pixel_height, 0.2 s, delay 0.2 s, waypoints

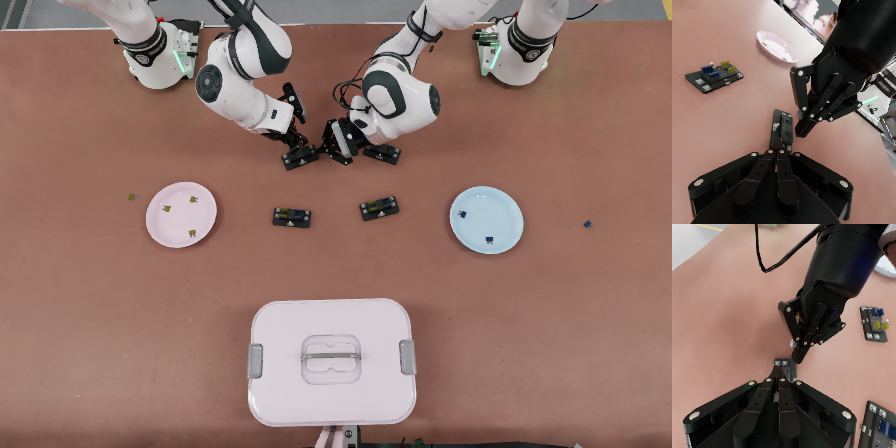R -114 972 596, 43 88 18, 38 0 -92, 3. L -68 991 576, -76 65 3, -37 -48 80, 0. Camera 1034, -2 94 35, 100 2 0

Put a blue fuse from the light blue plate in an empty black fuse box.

R303141059499499500497 L319153034493503499499
